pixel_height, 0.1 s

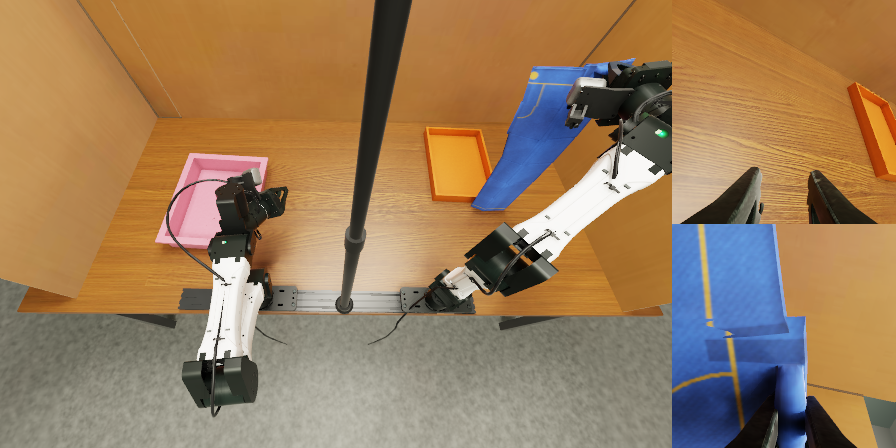R 510 317 482, 6 10 99, -17 -98 11, 12. L -141 638 427, 42 37 83, 79 -59 -14, 25. Camera 854, 1 89 46, 100 -2 0

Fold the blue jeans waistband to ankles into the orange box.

R611073533499500501488 L281192216500500500501
